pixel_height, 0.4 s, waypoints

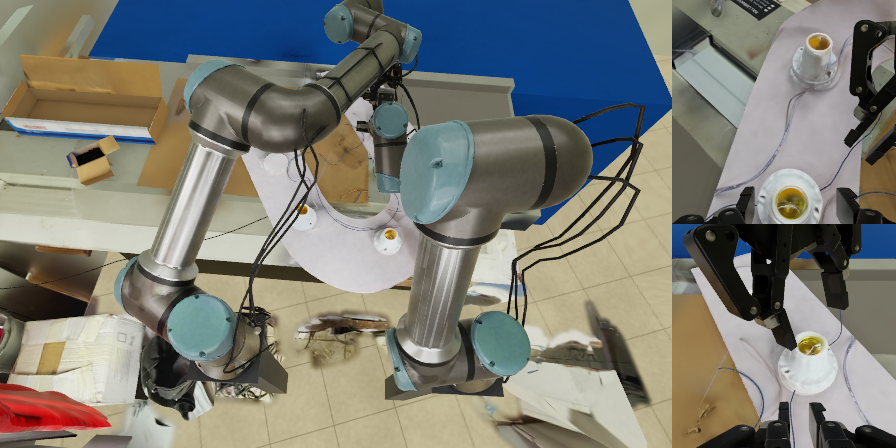R 143 845 743, 5 80 60, 100 0 -8, 19. L 165 828 828, 27 90 -35, -79 0 -61, 66. Camera 942, 2 89 46, 100 -2 0

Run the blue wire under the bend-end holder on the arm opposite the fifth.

R390140150495499500499 L393105139499512500501
